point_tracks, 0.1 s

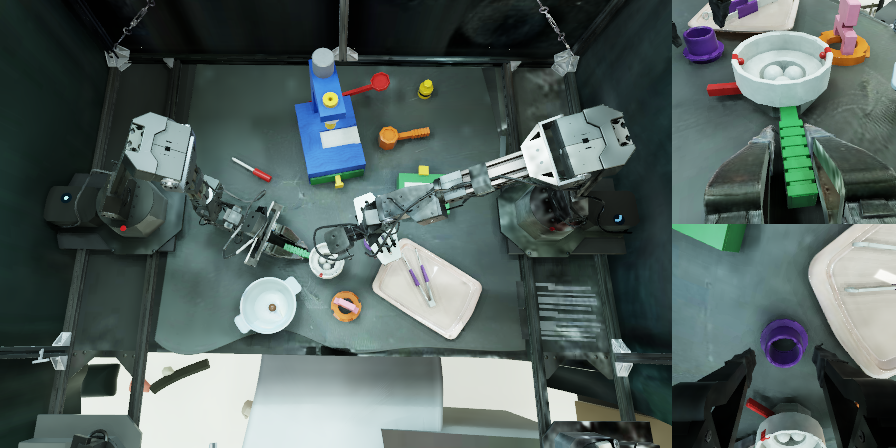R 87 33 975, -4 28 96, 37 90 -25, 48. L -81 66 986, 89 43 15, -38 89 -25, 16. Camera 983, 1 -27 -96
0: (381.7, 223.9, 0.860)
1: (368.5, 225.3, 0.984)
2: (380.2, 252.4, 0.967)
10: (252.6, 230.5, 0.968)
11: (297.5, 259.9, 0.981)
12: (303.9, 245.6, 0.990)

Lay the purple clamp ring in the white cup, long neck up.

0: (380.7, 225.5, 0.870)
1: (368.4, 226.2, 0.994)
2: (380.1, 253.4, 0.977)
10: (252.5, 230.5, 0.968)
11: (298.9, 256.7, 0.983)
12: (302.4, 248.8, 0.988)
